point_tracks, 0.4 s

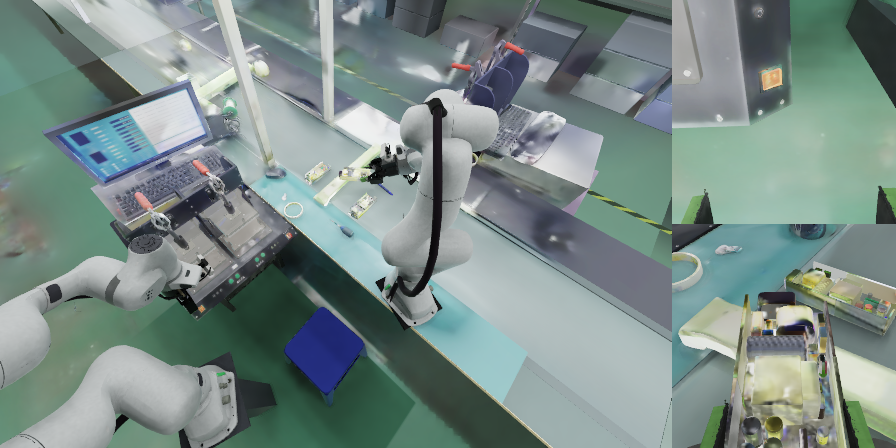R 123 -228 1245, -90 13 43, 13 -83 53, 61. L -509 265 923, -13 63 76, 73 58 -35, 88. Camera 1035, 0 -53 -85
0: (388.4, 168.4, 1.194)
1: (362.1, 180.7, 1.223)
2: (363.5, 167.7, 1.266)
10: (174.8, 285.8, 0.831)
11: (194.8, 313.0, 0.904)
12: (177.7, 291.5, 0.942)

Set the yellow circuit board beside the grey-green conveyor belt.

0: (402.5, 168.3, 1.190)
1: (375.6, 174.0, 1.238)
2: (377.5, 167.6, 1.259)
10: (174.9, 285.7, 0.831)
11: (194.9, 313.0, 0.904)
12: (177.8, 291.4, 0.942)
